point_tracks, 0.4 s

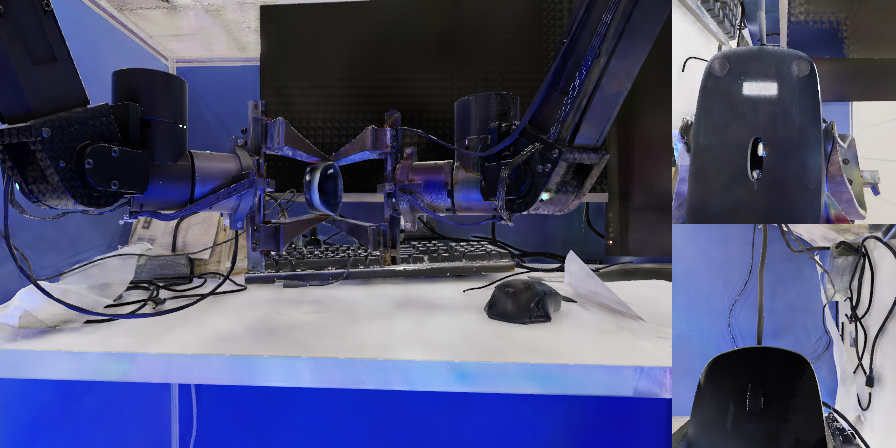R -7 -39 501, -91 0 42, 0 100 1, 59. L -14 -39 466, 85 0 53, 1 -100 -1, 58. Camera 120, 1 -100 -4
0: (432.0, 187.4, 0.451)
1: (329.8, 157.3, 0.501)
2: (329.7, 224.0, 0.501)
10: (213.3, 182.4, 0.401)
11: (323.3, 152.7, 0.465)
12: (322.6, 224.2, 0.466)

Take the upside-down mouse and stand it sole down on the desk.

0: (432.0, 187.3, 0.451)
1: (329.7, 165.2, 0.500)
2: (329.8, 216.1, 0.501)
10: (213.3, 183.7, 0.401)
11: (323.4, 144.0, 0.464)
12: (322.5, 233.7, 0.467)
